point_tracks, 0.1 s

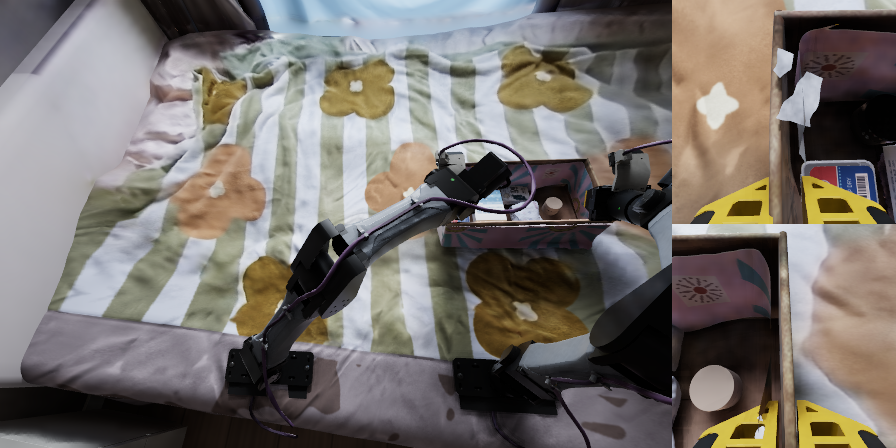R 555 -58 672, 18 -25 95, 98 0 -18, 4. L 254 -66 744, 19 -17 97, 98 -1 -20, 8. Camera 792, -11 -42 -90
0: (638.2, 208.1, 0.558)
1: (590.3, 196.9, 0.674)
2: (603.3, 196.7, 0.670)
10: (452.1, 201.0, 0.628)
11: (450.0, 195.8, 0.742)
12: (437.6, 196.1, 0.747)

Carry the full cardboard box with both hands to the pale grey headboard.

0: (645.8, 203.8, 0.541)
1: (596.7, 192.9, 0.657)
2: (607.8, 192.7, 0.654)
10: (453.8, 196.6, 0.611)
11: (449.5, 191.9, 0.726)
12: (439.7, 192.1, 0.730)
